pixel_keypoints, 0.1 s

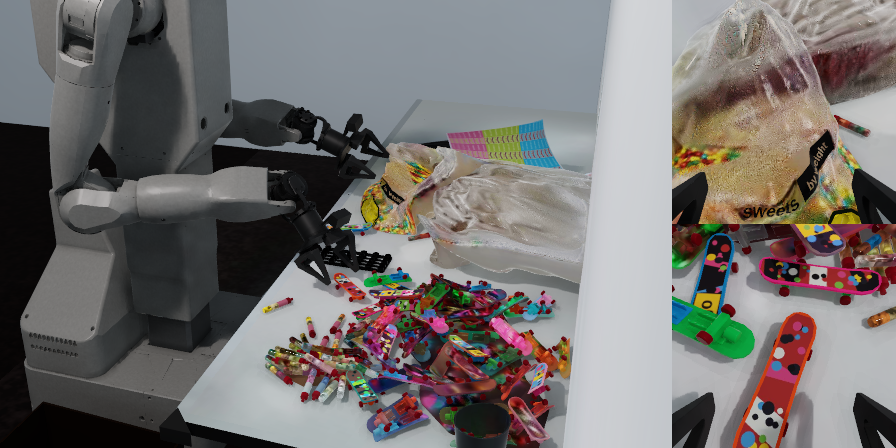R 10 103 1856, 54 82 -18, -68 30 -67, 86. L 103 -146 2157, 88 45 -12, -41 62 -66, 89. Camera 903, 0 -91 -41

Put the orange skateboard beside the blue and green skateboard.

R479519499526577499490603497
